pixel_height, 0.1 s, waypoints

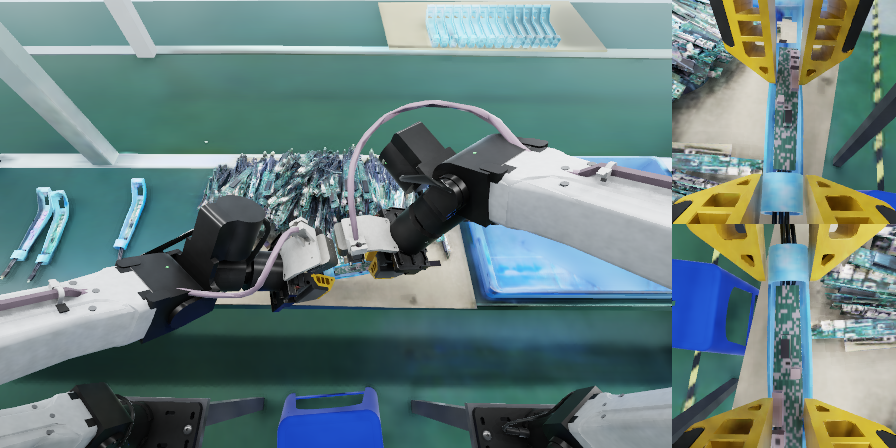R 59 453 181, -44 89 -9, -20 0 98, 14. L -19 459 165, 81 56 18, 22 -1 -97, 20. Camera 559, 0 87 49, 100 1 0

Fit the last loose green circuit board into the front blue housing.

R375262105500500499486 L326273099500500500488
